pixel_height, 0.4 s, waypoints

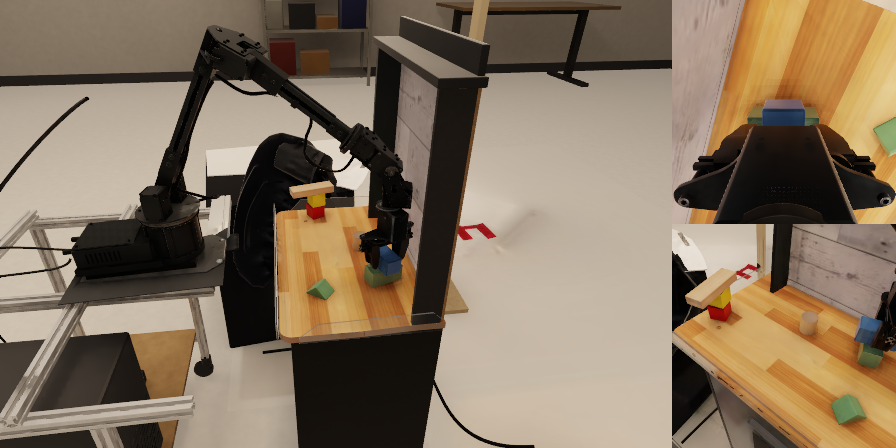R 83 414 604, 0 100 0, -89 0 -46, 39. Camera 466, 0 50 86, 100 0 0

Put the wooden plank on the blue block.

R389245073500499501513
